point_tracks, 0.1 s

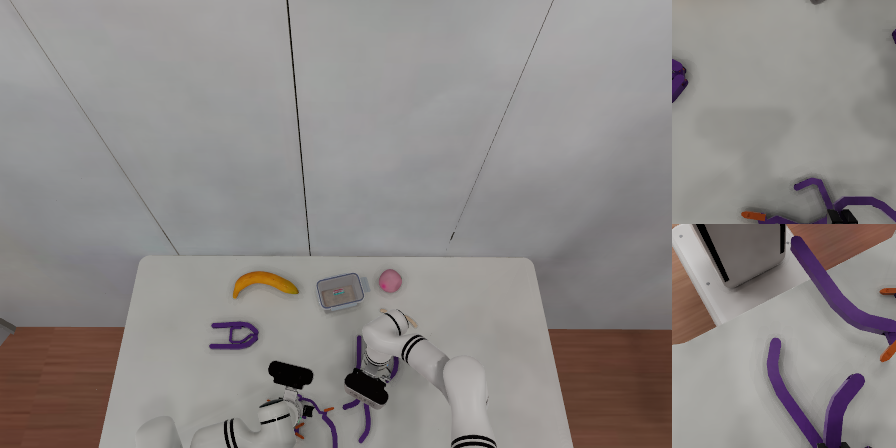R 73 417 1250, -10 64 76, -89 -40 22, 12. L -94 447 1227, 6 25 97, 97 22 -11, 6. Camera 1351, 1 -50 -87
0: (372.3, 369.4, 1.159)
1: (370.4, 392.5, 1.246)
2: (359.2, 386.5, 1.253)
10: (291.2, 410.3, 1.110)
11: (303.1, 406.1, 1.225)
12: (293.2, 403.4, 1.228)

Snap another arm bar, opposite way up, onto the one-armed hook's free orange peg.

0: (367.5, 370.0, 1.156)
1: (363.1, 391.9, 1.245)
2: (356.1, 387.8, 1.250)
10: (291.2, 410.2, 1.111)
11: (302.0, 405.9, 1.225)
12: (294.3, 403.8, 1.228)
